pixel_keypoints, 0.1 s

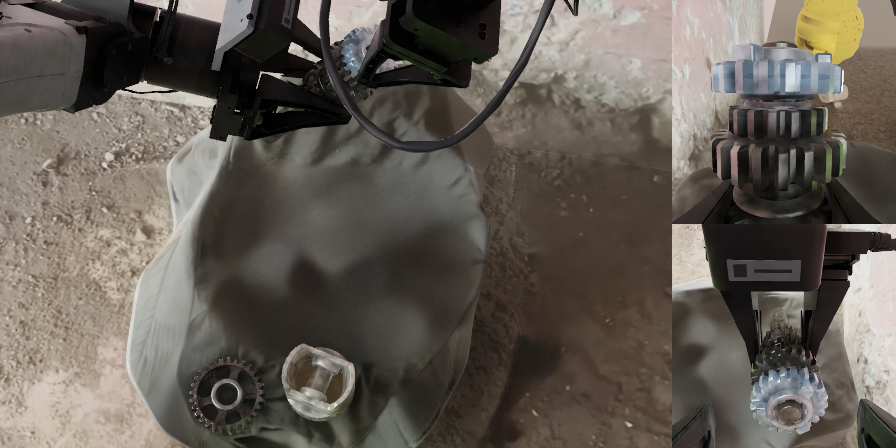R 30 -132 613, -53 26 81, 12 -92 37, 69. L 0 -104 692, 96 21 17, -12 90 -42, 39. Camera 702, -2 -39 -92

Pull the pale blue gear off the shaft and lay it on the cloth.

R643120543528311536542166536 L347242498499313508502281484
